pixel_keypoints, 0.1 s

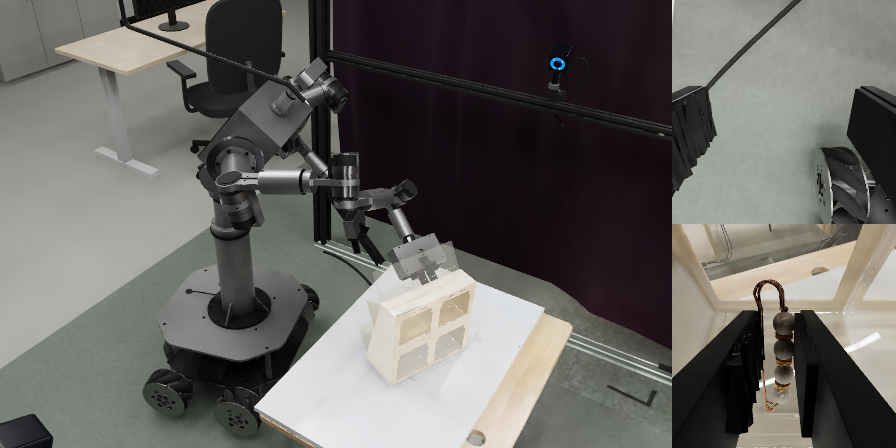R 276 196 1739, 42 88 -23, -85 29 -44, 16. L 102 91 2737, 20 85 49, -32 53 -78, 72. Base. Camera 1326, 0 -83 -56

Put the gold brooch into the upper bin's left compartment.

R581549500604604499596610501 L518496500520541500527523500 B500500500
